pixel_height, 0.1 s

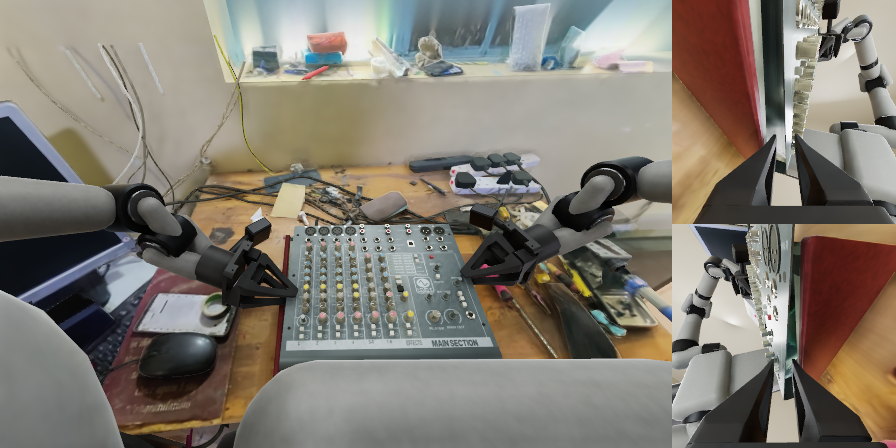R 216 371 246, -90 31 -29, 31 95 6, 21. L -73 373 213, 92 31 -22, 31 -95 -5, 22. Base. Camera 437, 0 72 70, 100 0 0

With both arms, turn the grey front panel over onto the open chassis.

R465274069500500501501 L290293065500499500501 B500500500
